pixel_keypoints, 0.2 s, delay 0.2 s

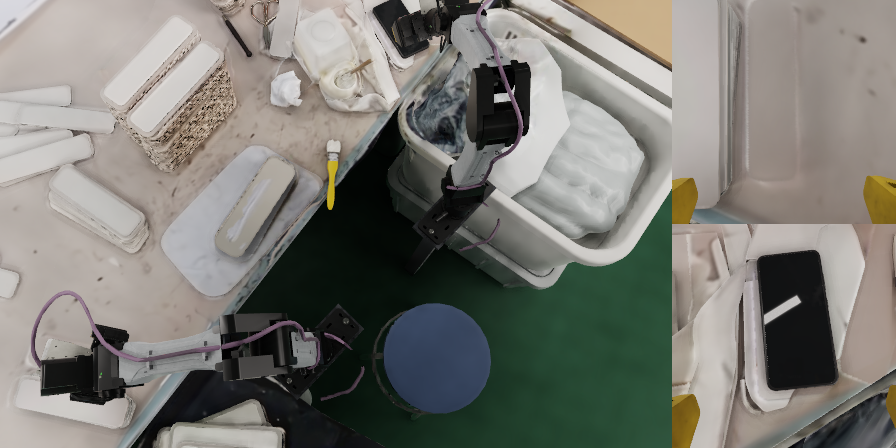R 196 -470 1289, -26 -30 92, 91 -41 12, 94. L -466 268 1071, -49 12 86, 21 -95 25, 85. Camera 1260, 0 -27 -96

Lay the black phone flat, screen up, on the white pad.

R598218559557225552598201551 L306671467300624471286713468
